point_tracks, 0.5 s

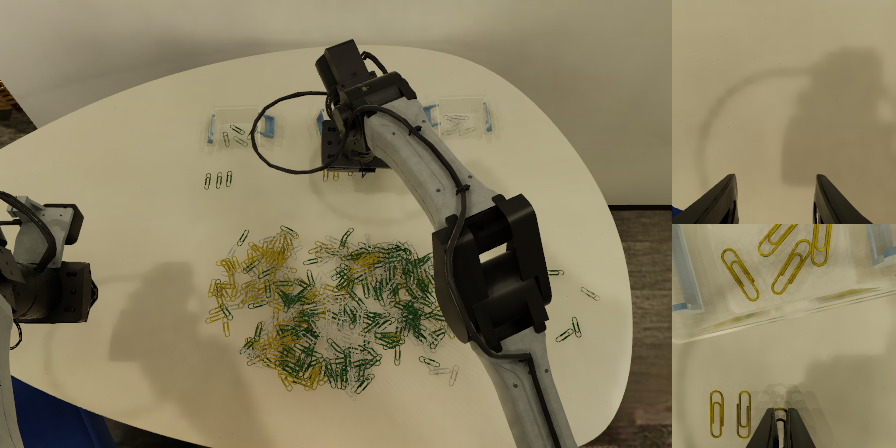R 23 -96 965, -9 16 98, 100 2 9, 6. L -319 84 780, 5 12 99, 100 0 -5, 39. Camera 853, -4 -44 -90
0: (362.2, 136.9, 0.847)
1: (342.9, 160.0, 0.963)
2: (360.4, 160.5, 0.966)
10: (20.9, 291.4, 0.661)
11: (97.9, 292.9, 0.778)
12: (50.1, 292.8, 0.781)

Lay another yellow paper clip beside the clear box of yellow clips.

0: (357.1, 142.6, 0.852)
1: (339.5, 165.1, 0.969)
2: (355.5, 165.6, 0.971)
10: (20.9, 291.3, 0.661)
11: (98.0, 292.8, 0.778)
12: (49.8, 292.7, 0.781)
